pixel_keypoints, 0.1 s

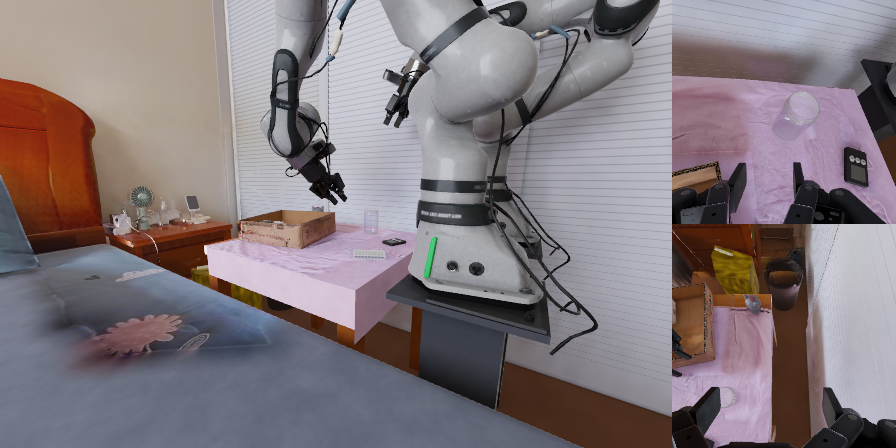R 210 -375 1065, -38 81 45, 59 -17 79, 89. L 11 -84 965, 62 67 41, 67 -17 -72, 45. Camera 234, 0 -98 -19

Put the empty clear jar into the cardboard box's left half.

L494431509523463508513463517
